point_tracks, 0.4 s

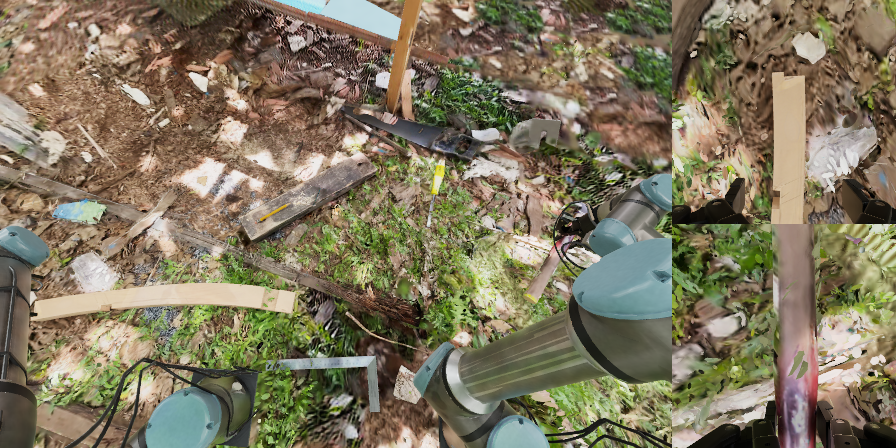R 643 47 945, 0 36 93, -77 -60 23, 36. L -700 169 785, 0 35 94, -15 -93 34, 81. Camera 975, 0 -35 -94
0: (596.3, 225.9, 0.833)
1: (574.5, 247.0, 0.939)
2: (556.2, 234.9, 0.951)
10: (-14.8, 287.6, 0.672)
11: (38.7, 275.2, 0.802)
12: (31.8, 318.5, 0.767)

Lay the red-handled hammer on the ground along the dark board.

0: (596.4, 225.1, 0.830)
1: (568.7, 242.3, 0.940)
2: (562.1, 237.9, 0.945)
10: (-14.8, 287.6, 0.672)
11: (38.7, 275.3, 0.802)
12: (31.8, 318.4, 0.767)
